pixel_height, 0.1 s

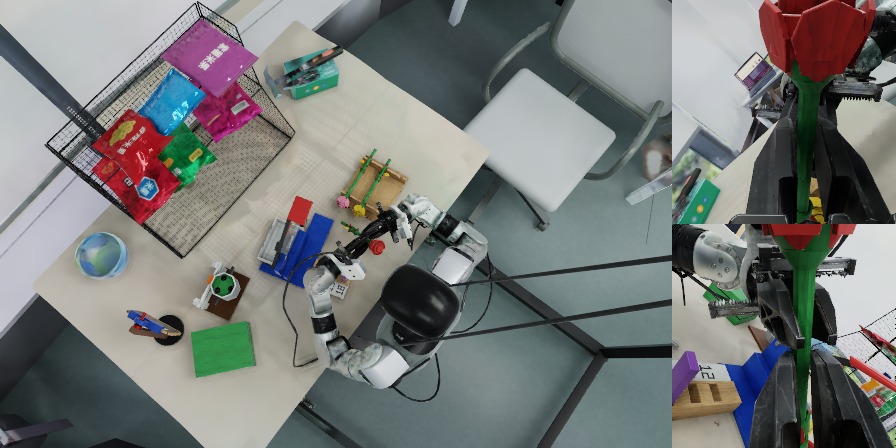R 76 1152 309, -85 -8 -53, -35 -66 66, 9. L 84 1133 295, 76 -1 65, 50 66 -56, 9. Camera 1331, 0 96 28, 100 0 0

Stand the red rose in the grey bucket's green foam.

R365236179500500500517 L369240197500500500491
